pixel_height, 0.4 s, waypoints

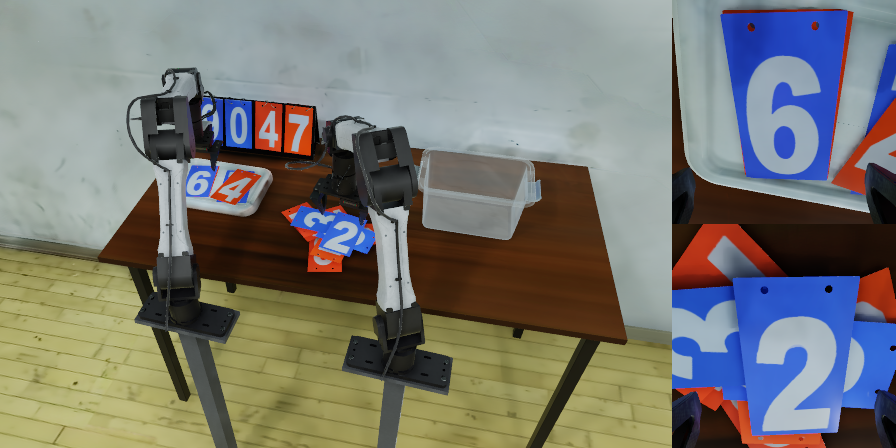R 12 873 983, -3 100 4, 93 4 -35, 98. L -381 861 1174, -9 100 -3, 100 9 -4, 97. Camera 943, 0 68 74, 100 0 0

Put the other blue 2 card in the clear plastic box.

R343227040496500501501 L195164081499500500500
